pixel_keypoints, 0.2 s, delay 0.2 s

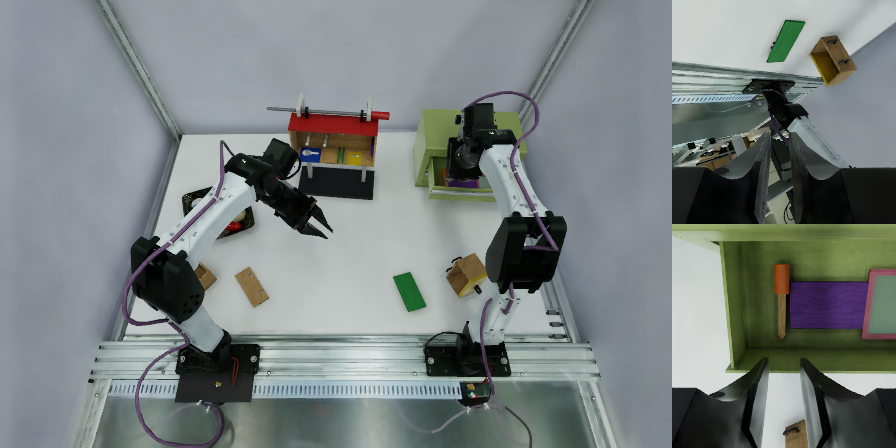R 319 -129 977, 4 -1 100, 100 6 -4, 28. L -27 13 846, 59 43 68, 61 -79 -2, 17. Camera 951, -1 -51 -86

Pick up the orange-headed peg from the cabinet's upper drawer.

R630419504608429504626430503 L454473500492501500485516500
